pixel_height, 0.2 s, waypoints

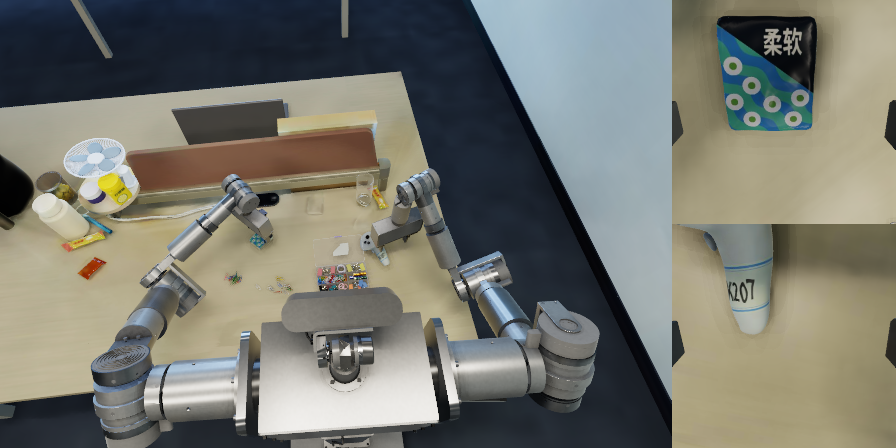R 162 1133 588, 0 100 3, 92 -1 39, 80. L -287 1161 651, 5 100 6, 76 0 -64, 80. Camera 1237, -2 86 51, 100 2 0

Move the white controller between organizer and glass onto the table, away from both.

R381244086496504500500 L259232081500499499500
